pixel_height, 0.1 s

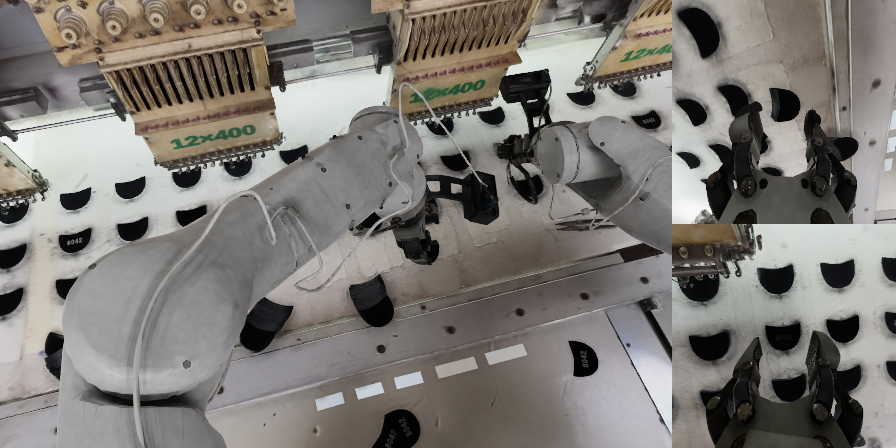R 331 674 517, 0 77 64, 99 -10 13, 63. L 137 653 312, 37 93 1, -4 3 -100, 55. Camera 697, 0 89 47, 100 0 0

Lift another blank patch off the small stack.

R514144022500500500499 L429245033500499500501
